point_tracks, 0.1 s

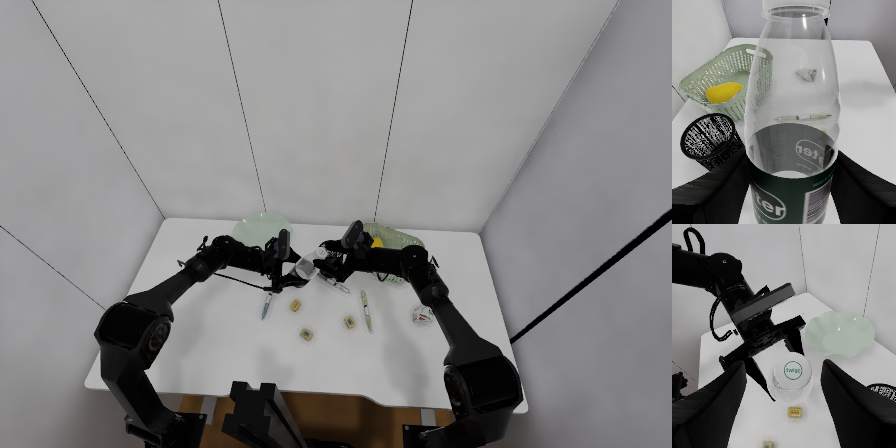R -27 74 790, -89 -6 46, 41 -56 72, 61. L -89 128 876, 83 29 47, 6 80 -60, 54. Camera 965, 2 -63 -78
0: (371.6, 259.8, 0.735)
1: (317.5, 265.3, 0.760)
2: (331.9, 244.4, 0.819)
10: (260.7, 261.2, 0.819)
11: (302.9, 284.1, 0.854)
12: (302.9, 259.7, 0.898)

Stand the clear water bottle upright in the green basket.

0: (368.7, 258.5, 0.744)
1: (315.5, 263.7, 0.771)
2: (330.2, 243.5, 0.829)
10: (260.7, 261.1, 0.819)
11: (302.9, 283.3, 0.855)
12: (302.9, 260.5, 0.896)
